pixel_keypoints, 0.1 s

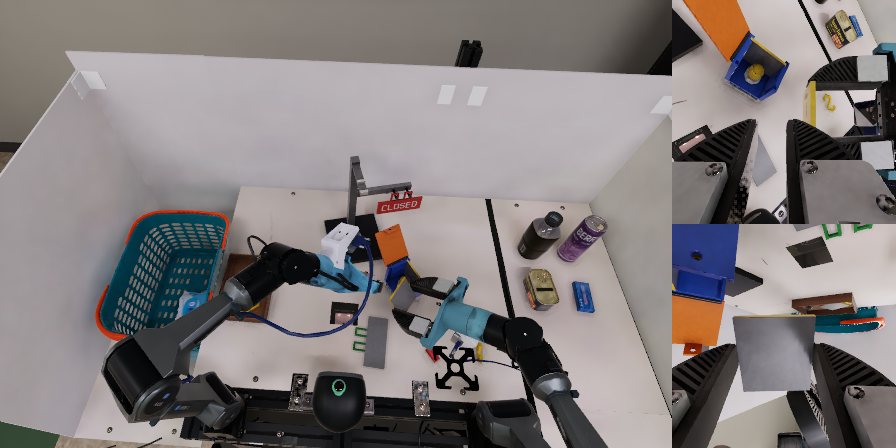R 153 164 836, -69 -17 70, -58 71 -40, 61. L 73 124 819, 67 24 71, 69 17 -71, 22. Camera 952, 1 -57 -82

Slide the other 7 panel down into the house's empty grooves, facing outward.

R621642500575603490566625510 L505578493548594498535587492
